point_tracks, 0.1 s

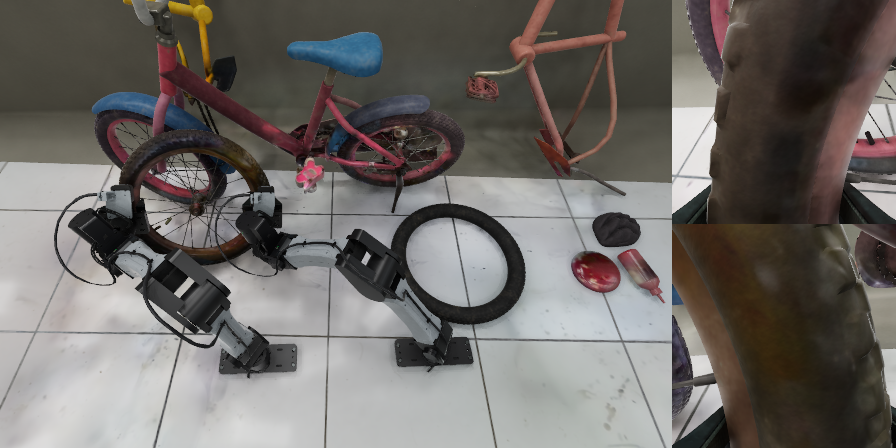R -210 -72 998, -16 -73 66, 98 -3 20, 58. L -538 -53 919, -23 -63 74, 96 -5 26, 49. Camera 980, 0 -53 -85
0: (263.3, 230.0, 0.919)
1: (248.2, 198.9, 0.990)
2: (276.1, 198.4, 1.006)
10: (120.7, 233.3, 0.830)
11: (145.5, 203.4, 0.928)
12: (116.2, 204.2, 0.910)

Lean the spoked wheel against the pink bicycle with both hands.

0: (263.1, 231.3, 0.943)
1: (255.1, 201.3, 1.020)
2: (268.0, 201.2, 1.028)
10: (122.8, 232.6, 0.843)
11: (139.1, 205.2, 0.939)
12: (126.8, 205.4, 0.931)
